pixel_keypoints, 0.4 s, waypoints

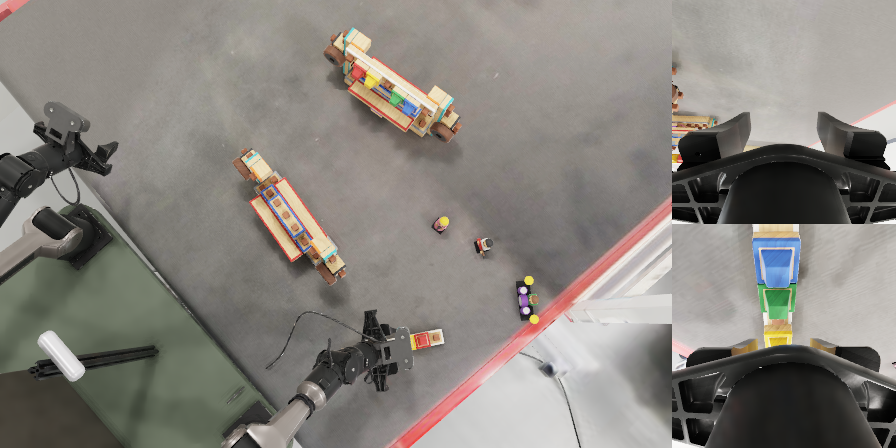R 124 255 1412, 50 -3 87, -21 -97 9, 50. L -474 -171 1321, 32 -41 86, -85 -52 7, 72. Camera 1498, 0 -14 -99

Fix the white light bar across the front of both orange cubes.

R532694523560703521554660523 L221400500242353500282390500
